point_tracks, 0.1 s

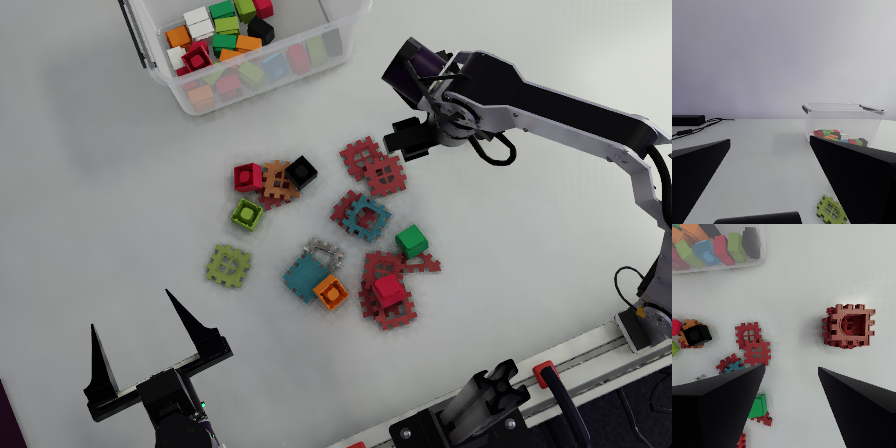R 134 -110 1353, -5 10 99, 95 -31 8, 57. L -229 105 1202, -45 -84 31, 89 -43 14, 88. Camera 1381, 0 -27 -96
0: (456.9, 119.1, 1.234)
1: (412.8, 147.0, 1.350)
2: (469.9, 128.4, 1.356)
10: (176.2, 411.9, 1.165)
11: (176.5, 295.9, 1.209)
12: (88.7, 338.3, 1.194)

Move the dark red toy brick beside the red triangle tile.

0: (410.5, 180.9, 1.228)
1: (377.9, 214.7, 1.344)
2: (433.6, 188.7, 1.348)
